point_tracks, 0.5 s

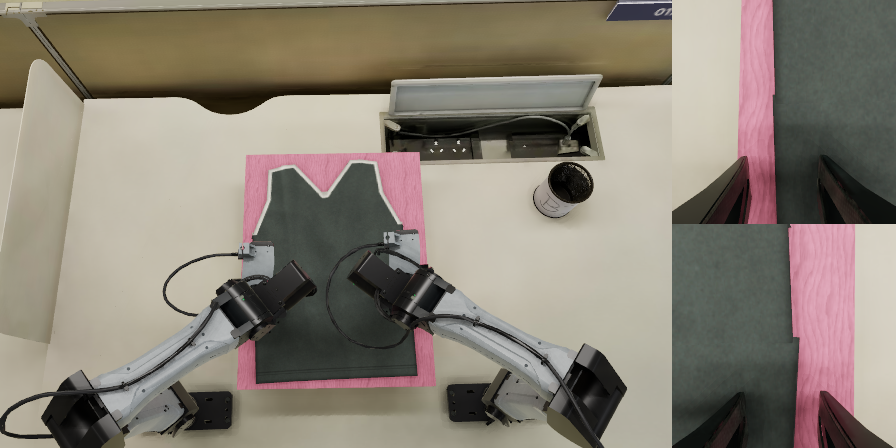R 129 100 1018, 10 -14 99, 99 -9 -12, 40. L -150 121 1011, -16 -12 98, 99 -2 16, 40. Camera 1126, 0 -31 -95
0: (406.1, 293.8, 0.900)
1: (388.5, 278.2, 1.022)
2: (420.5, 275.6, 1.015)
10: (256.8, 305.8, 0.893)
11: (271.8, 288.2, 1.016)
12: (239.6, 289.4, 1.006)

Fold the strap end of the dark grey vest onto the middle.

0: (407.0, 294.2, 0.898)
1: (400.2, 278.9, 1.018)
2: (410.9, 278.0, 1.016)
10: (256.3, 305.1, 0.892)
11: (260.5, 288.6, 1.012)
12: (249.7, 289.0, 1.008)
